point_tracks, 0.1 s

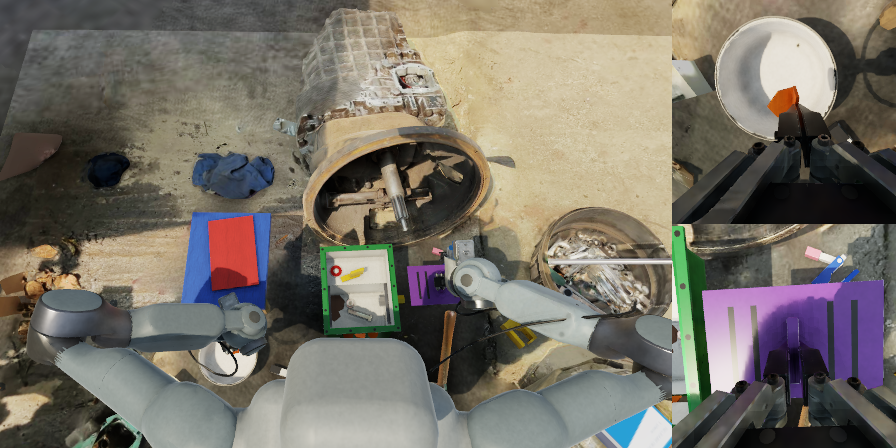R 282 153 1406, -4 13 99, 100 -4 5, 8. L -262 322 1407, -22 36 91, 86 -37 35, 2. Camera 1583, -1 -38 -93
0: (454.4, 281.0, 1.287)
1: (437.3, 282.1, 1.406)
2: (447.8, 281.6, 1.407)
10: (239.7, 338.6, 1.298)
11: (241.0, 344.0, 1.411)
12: (233.2, 347.8, 1.403)

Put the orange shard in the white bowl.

0: (454.5, 280.9, 1.287)
1: (438.8, 282.0, 1.406)
2: (446.3, 281.6, 1.407)
10: (236.0, 341.6, 1.303)
11: (237.3, 347.0, 1.415)
12: (230.3, 350.4, 1.408)
